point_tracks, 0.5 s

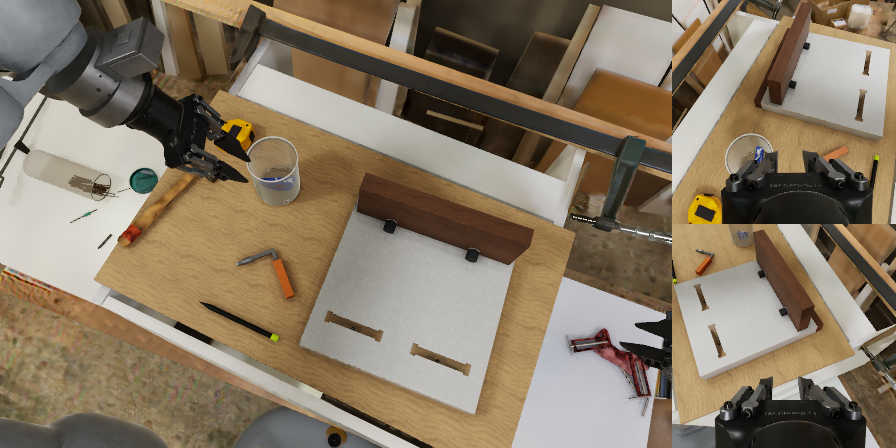R 352 132 581, -36 -5 93, 73 -64 26, 30. L -123 -75 661, 53 33 78, -4 93 -37, 30. Camera 1161, 0 -37 -93
0: (753.5, 368.6, 0.470)
1: (623.8, 351.0, 0.575)
2: (648.1, 321.7, 0.587)
10: (172.8, 123.8, 0.567)
11: (241.4, 184.9, 0.651)
12: (245.7, 151.7, 0.670)

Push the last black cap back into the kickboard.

done
